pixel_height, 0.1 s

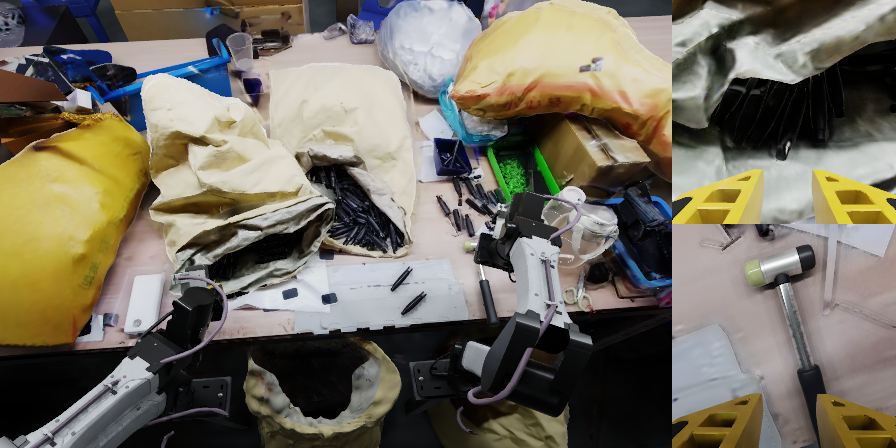R 359 801 396, 9 95 30, 96 0 -27, 26. L -307 845 337, -10 57 82, 99 -3 14, 23. Camera 922, 0 85 52, 100 0 0

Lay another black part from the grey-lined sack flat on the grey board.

R490258121500500500499 L210288063499508499501
